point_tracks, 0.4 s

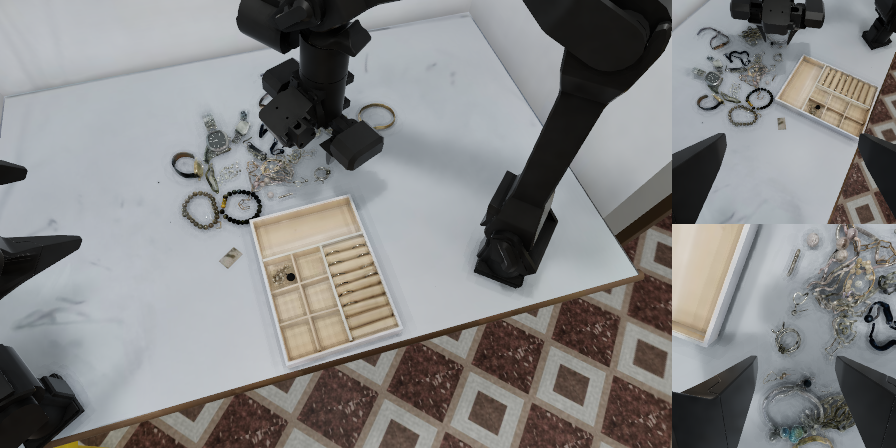R -25 -115 610, -8 48 87, -66 -68 32, 50. L -230 -12 316, 49 -8 87, 71 62 -34, 86. Camera 555, 0 -47 -88
0: (323.5, 82.6, 0.505)
1: (334.6, 161.2, 0.599)
2: (304.0, 131.5, 0.621)
10: (-229.0, 219.1, 0.212)
11: (68.2, 252.4, 0.297)
12: (4.4, 168.6, 0.334)

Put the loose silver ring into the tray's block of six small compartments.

0: (319.1, 93.7, 0.521)
1: (337.1, 162.2, 0.618)
2: (309.8, 142.9, 0.636)
